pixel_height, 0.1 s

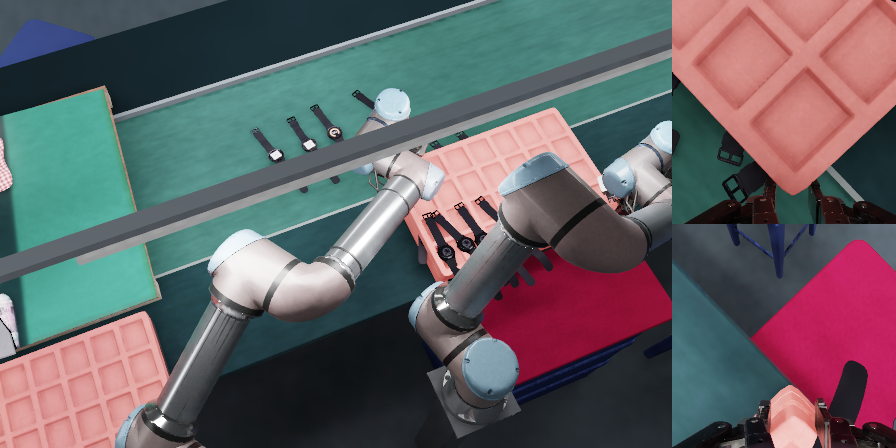R 715 1541 826, 1 100 0, -38 0 -92, 39. L 134 1542 940, 3 100 8, -38 9 -92, 29. Camera 1622, 0 89 45, 100 0 0

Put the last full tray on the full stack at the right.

R620206081500500500463 L389167086500500500471
